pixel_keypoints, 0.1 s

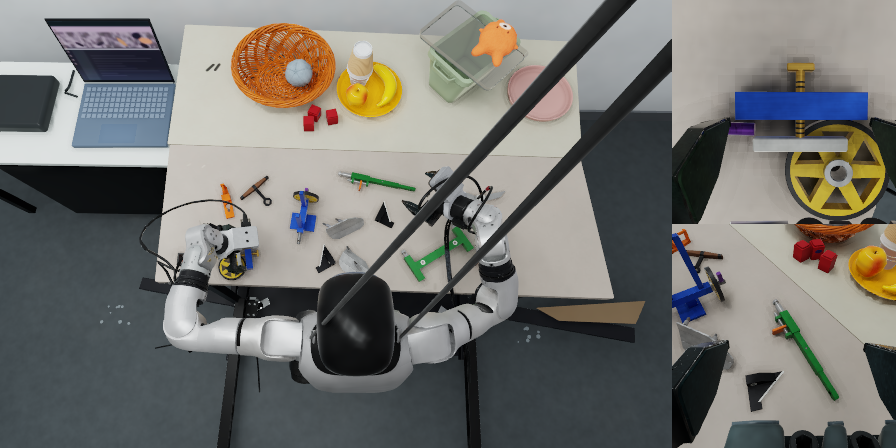R 181 -78 925, -66 -40 64, 65 -73 21, 82. L -233 72 1043, 30 26 92, 18 93 -32, 81. Camera 1046, 1 -31 -95

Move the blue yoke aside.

R627478500 L382530508411576506407515508
